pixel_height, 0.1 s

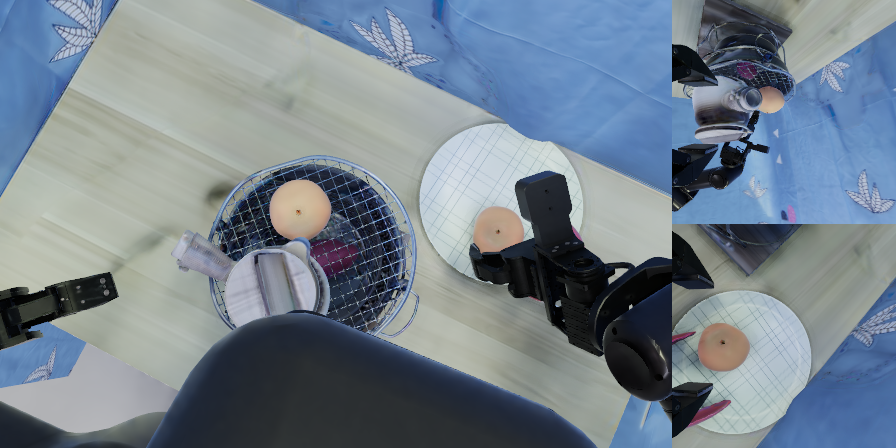R 231 849 120, -15 89 44, 95 0 32, 90. L -242 670 45, 91 26 33, 30 -95 -6, 58. Camera 965, 0 99 17, 100 0 0

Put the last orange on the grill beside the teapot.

R517246102499508498507 L107287295500500500501
